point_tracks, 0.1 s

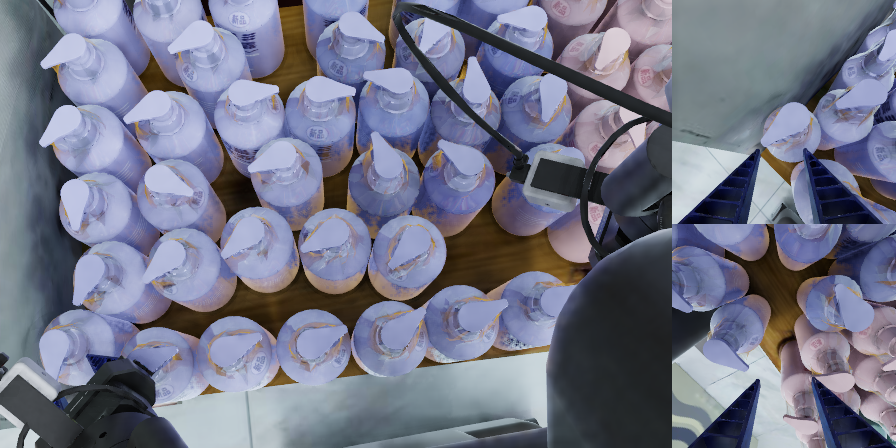R 267 15 744, -1 20 98, 37 -91 19, 53. L -259 153 758, -53 -29 79, 64 -75 15, 45. Camera 978, 0 -20 -98
0: (662.1, 213.1, 0.626)
1: (598.3, 273.4, 0.737)
2: (621.2, 205.5, 0.750)
10: (111.5, 440.8, 0.663)
11: (97.7, 352.9, 0.763)
12: (52.4, 404.0, 0.753)

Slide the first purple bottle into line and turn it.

0: (661.7, 213.1, 0.626)
1: (597.9, 273.7, 0.737)
2: (621.0, 205.2, 0.751)
10: (115.5, 430.2, 0.667)
11: (97.3, 346.7, 0.766)
12: (55.2, 398.4, 0.756)
